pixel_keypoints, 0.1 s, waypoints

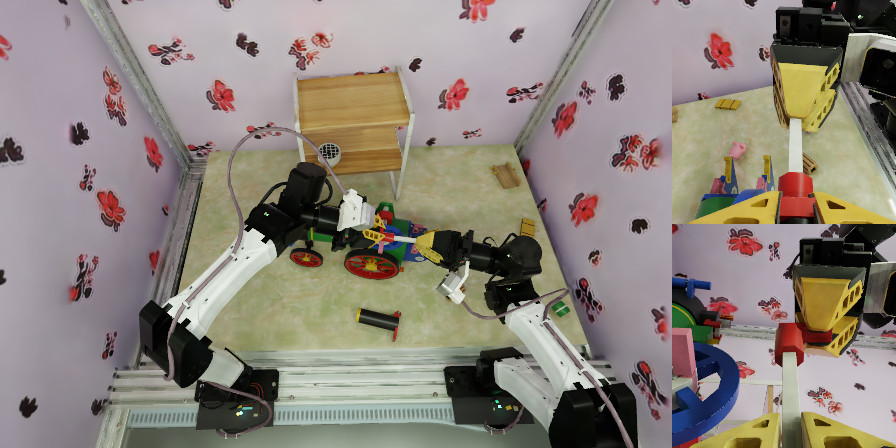R 177 38 744, -97 -24 7, 2 -37 -93, 7. L 88 17 726, 95 21 22, -12 92 -36, 13. Camera 961, -2 -53 -85

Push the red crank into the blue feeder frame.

R642549500582533508587523491 L486494498542520502544506495
